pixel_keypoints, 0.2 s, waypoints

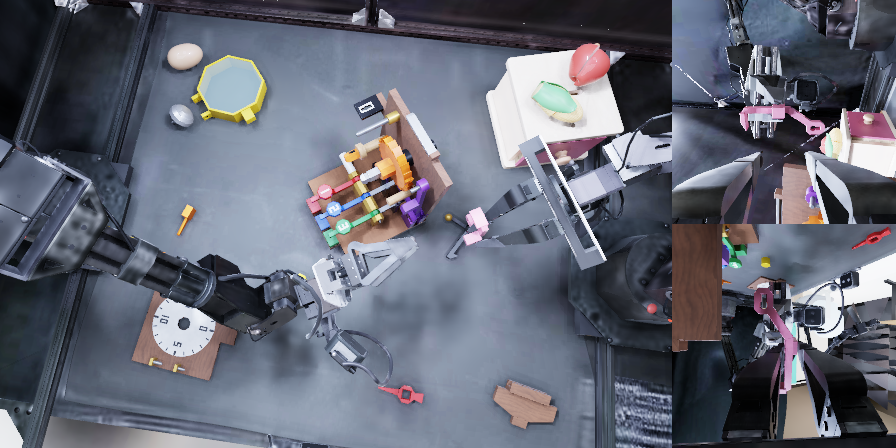R 172 13 513, -79 42 45, 38 91 -18, 11. L 91 30 539, 92 -36 -17, 23 14 96, 32. Camera 718, -1 -23 -97

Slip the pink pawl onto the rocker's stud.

R736452530631507524638530526 L492592505580545499577542508
